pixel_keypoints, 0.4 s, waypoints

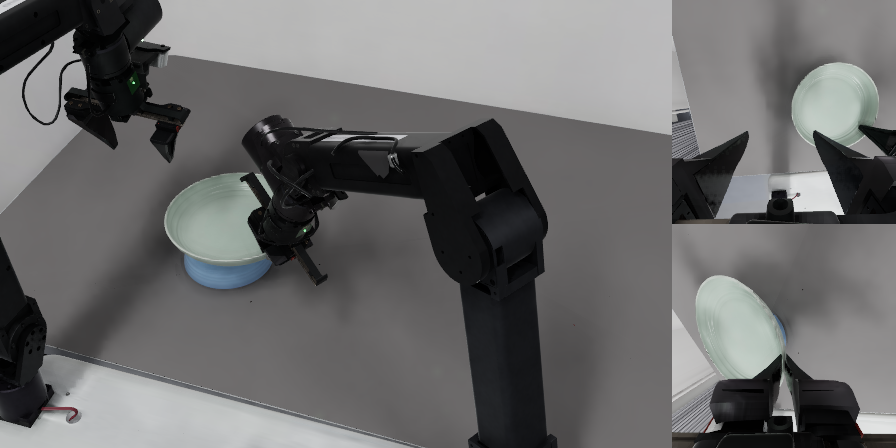R -91 40 1029, -28 43 86, 55 80 -22, 4. L -268 -104 1031, 7 61 79, 93 24 -26, 84. Camera 803, 0 -74 -67

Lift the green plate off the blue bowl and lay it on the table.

R506471472482516480489536480 L280289500340401499273374500
